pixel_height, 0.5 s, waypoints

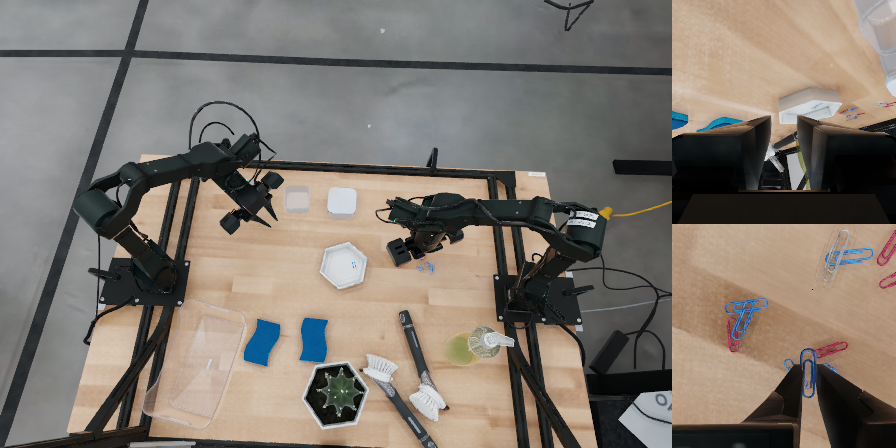R 235 993 346, 0 100 0, 92 0 39, 7. L -150 951 412, 59 71 -39, 67 -15 73, 19. Camera 1052, 2 92 39, 100 -2 0

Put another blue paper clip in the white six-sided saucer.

R368255060500512500493 L271221100500500500501
